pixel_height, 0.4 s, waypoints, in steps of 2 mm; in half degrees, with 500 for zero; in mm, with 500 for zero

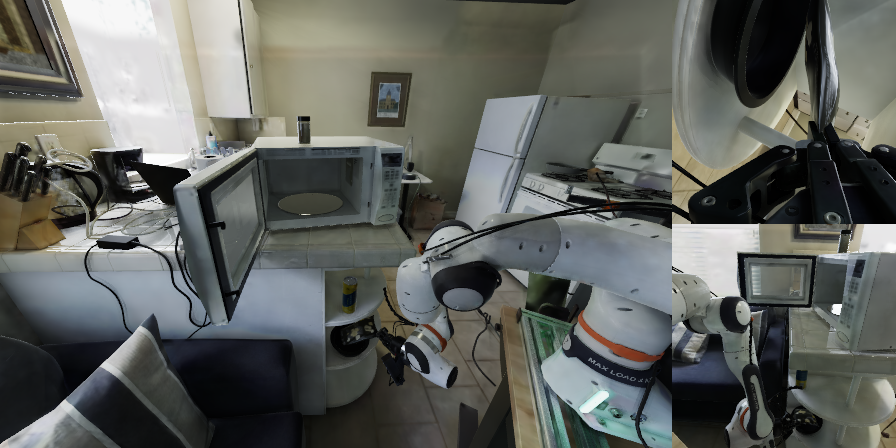R 187 841 731, -53 34 78, -45 -89 8, 3. Camera 982, 1 41 91, 100 -2 0

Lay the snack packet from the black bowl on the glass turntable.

R380340090497512515497
